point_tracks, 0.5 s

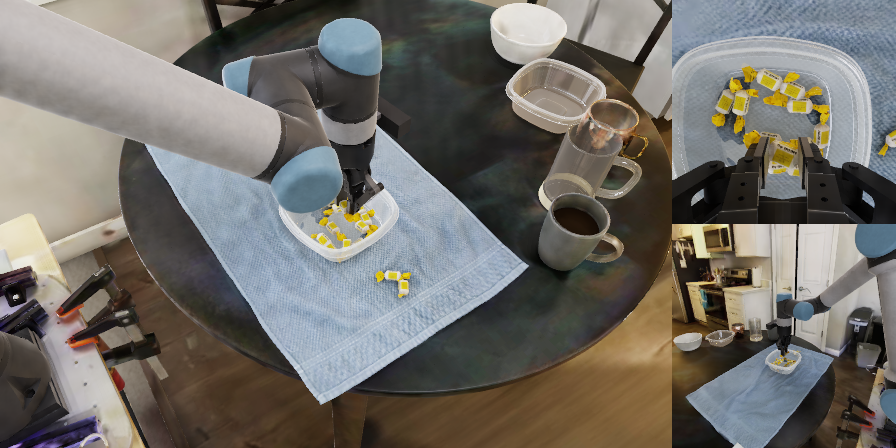R 18 -39 897, 0 62 79, 67 59 -46, 21. Camera 768, 0 -62 -79
0: (348.5, 145.2, 0.802)
1: (338.4, 192.5, 0.906)
2: (355.8, 207.2, 0.887)

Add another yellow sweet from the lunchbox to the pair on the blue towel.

0: (356.6, 140.6, 0.774)
1: (350.0, 193.9, 0.873)
2: (359.2, 201.2, 0.864)
